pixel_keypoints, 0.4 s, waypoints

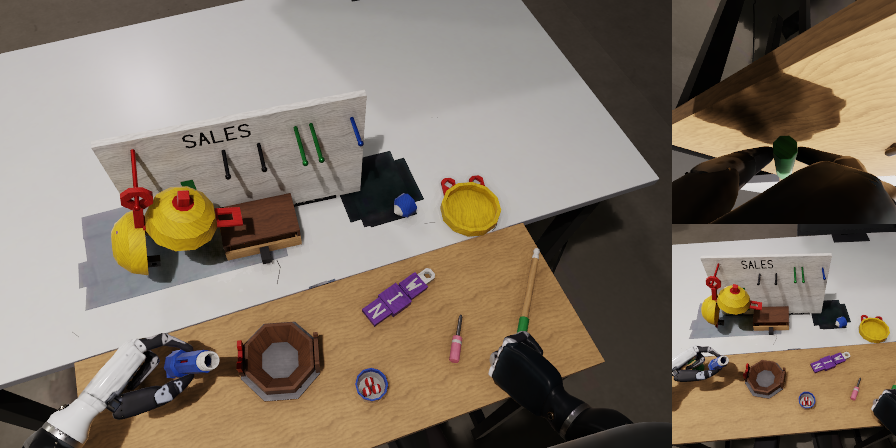R 287 200 861, 24 -10 97, -95 -25 21, 14, tips -31 90 169, -32 130 175, -32 98 117, -52 101 114, -69 103 109. L -199 191 748, 90 -1 43, -11 -97 22, 26, tips -7 87 173, -7 136 184, 6 98 122, 25 101 123, 44 103 122. Camera 862, 0 -50 -87

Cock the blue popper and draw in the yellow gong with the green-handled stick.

R684738515683699515670693512i500500500 L261724500355696496356718504t500500500i500500500
